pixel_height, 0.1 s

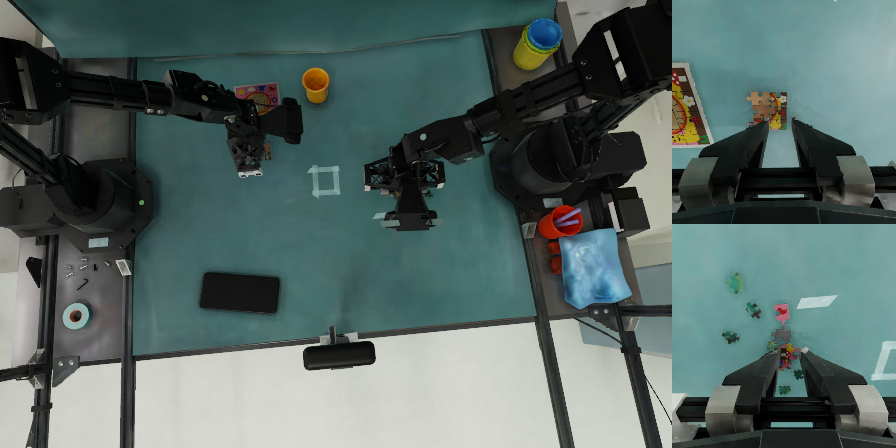R 123 818 257, 0 100 0, -100 0 -3, 17. L -183 832 343, 4 100 0, 10 0 -99, 23. Camera 861, -1 98 21, 100 1 0

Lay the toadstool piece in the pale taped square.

R398188043500500500496 L240148037504484486499
